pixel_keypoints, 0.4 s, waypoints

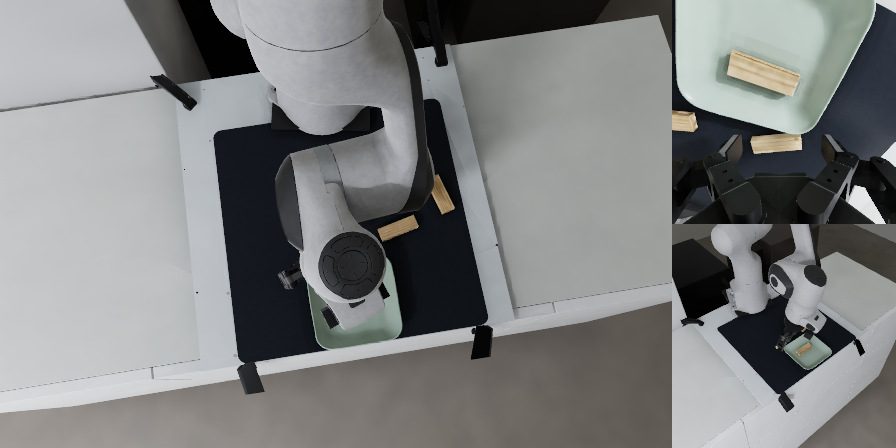R -22 53 924, -12 3 99, -88 46 -12, 83. Camera 944, -1 -26 -97

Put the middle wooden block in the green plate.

R490521504509503504458555502
